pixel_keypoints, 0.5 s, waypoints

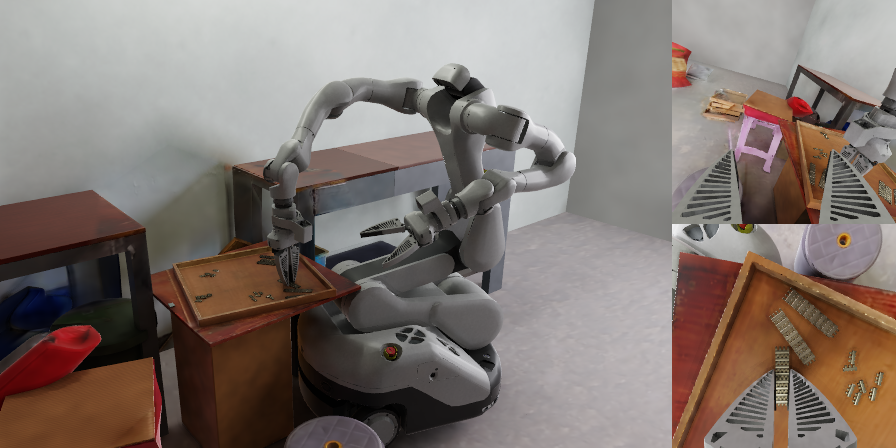R -143 168 1832, 3 93 36, -66 29 -69, 17. L 102 67 1621, -89 43 -16, -41 -59 69, 119. Camera 830, 0 -94 -34

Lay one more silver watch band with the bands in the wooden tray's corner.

R450509496455563494449567498 L577509500528515498549561502
